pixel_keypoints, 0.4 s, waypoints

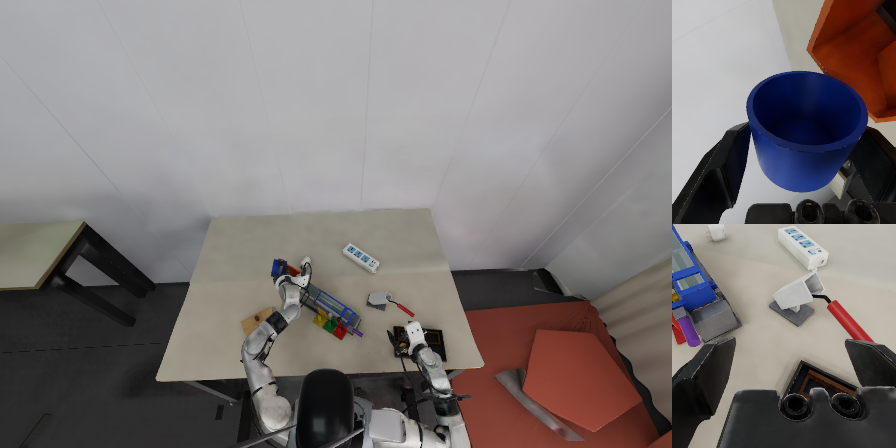R 222 366 942, -34 -30 89, 92 -32 24, 81. L -214 169 1012, -41 -36 84, -23 93 29, 66. Camera 1093, -3 -65 -76

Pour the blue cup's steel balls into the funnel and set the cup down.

R584693500551663501574648499 L447600469444583476442567486
